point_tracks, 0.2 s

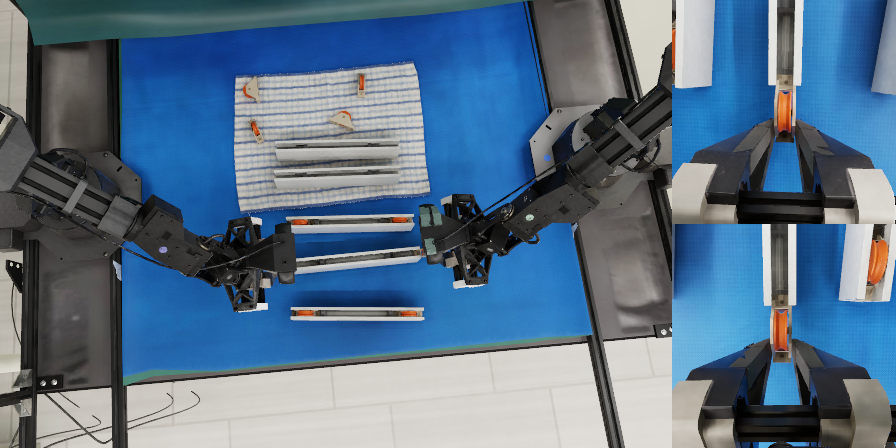R 182 47 925, -39 25 89, -10 -97 22, 13. L -114 78 922, 41 15 90, 9 97 -20, 13. Camera 959, -1 -21 -98
0: (481.1, 235.5, 0.818)
1: (439.6, 259.9, 0.921)
2: (436.9, 241.5, 0.929)
10: (231.8, 262.4, 0.814)
11: (272.5, 277.2, 0.919)
12: (271.2, 258.7, 0.925)

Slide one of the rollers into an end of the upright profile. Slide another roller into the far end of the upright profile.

0: (473.5, 236.2, 0.820)
1: (432.3, 256.9, 0.924)
2: (430.7, 245.9, 0.929)
10: (239.6, 261.1, 0.816)
11: (279.0, 272.4, 0.922)
12: (278.3, 261.2, 0.926)
